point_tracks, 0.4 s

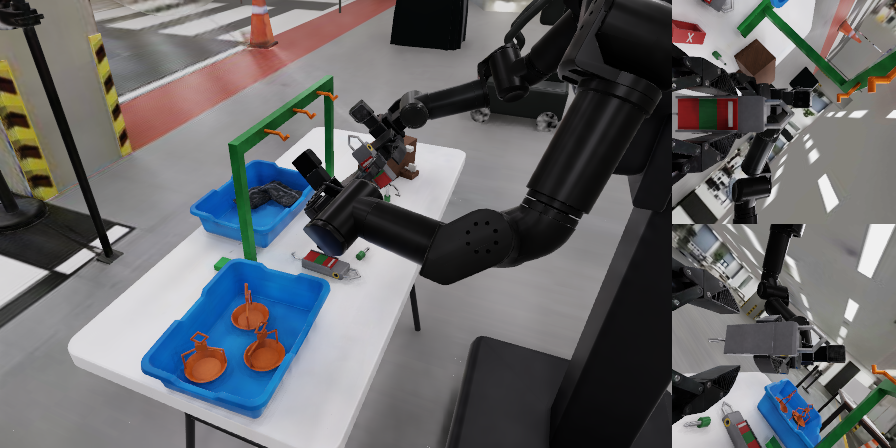R 115 -131 1122, -12 54 -83, -71 54 46, 66. L 82 -136 1082, 38 -52 76, 64 -44 -62, 44. Camera 721, 0 -83 -57
0: (386.0, 148.5, 1.222)
1: (398.0, 158.1, 1.103)
2: (371.0, 179.5, 1.142)
10: (353.3, 189.0, 0.990)
11: (381.5, 157.4, 1.062)
12: (362.3, 171.9, 1.102)

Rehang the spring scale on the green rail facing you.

0: (396.7, 138.9, 1.259)
1: (401.5, 153.0, 1.144)
2: (377.0, 171.8, 1.197)
10: (358.5, 179.5, 0.998)
11: (376.4, 152.5, 1.087)
12: (359.6, 163.3, 1.110)
